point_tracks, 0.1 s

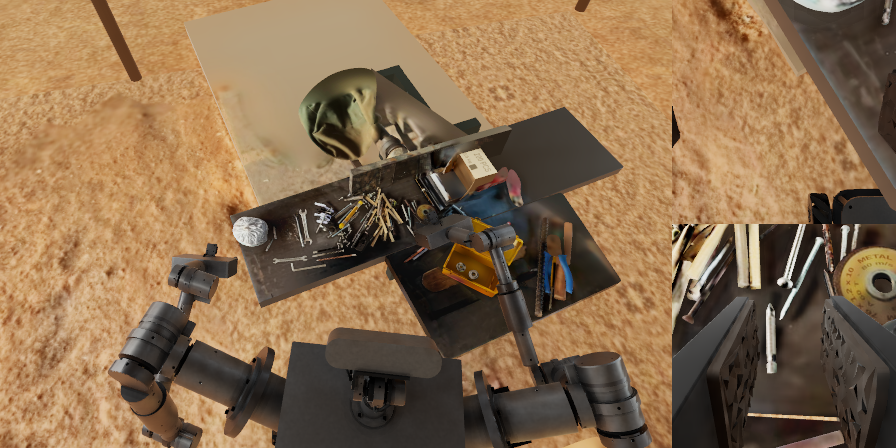R 277 2 1369, -30 -15 94, 90 -36 23, 22. L -339 106 1257, 6 -4 100, 100 8 -6, 78. Camera 1240, 0 -53 -85
0: (443.1, 231.0, 1.256)
1: (417.2, 227.2, 1.364)
2: (428.5, 222.4, 1.374)
10: (205.5, 265.6, 1.138)
11: (236.8, 261.6, 1.255)
12: (204.1, 258.7, 1.260)

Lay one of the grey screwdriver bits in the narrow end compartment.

0: (438.7, 228.1, 1.264)
1: (412.8, 223.8, 1.371)
2: (423.9, 218.9, 1.381)
10: (205.4, 265.6, 1.138)
11: (236.7, 261.6, 1.255)
12: (203.9, 258.7, 1.260)
